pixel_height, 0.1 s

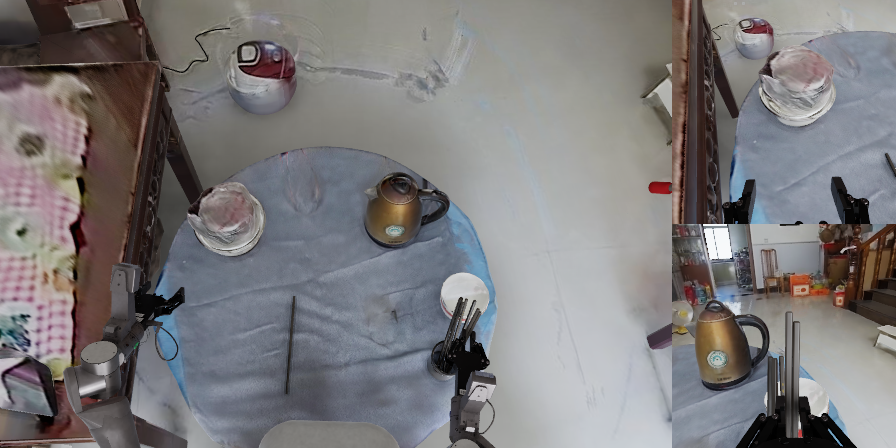R 293 1144 320, 16 8 98, 98 6 -17, 12. L -374 1093 408, 17 59 79, 98 -3 -19, 70. Camera 1358, 0 89 46, 100 0 0

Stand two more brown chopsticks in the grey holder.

R467337205500500500488
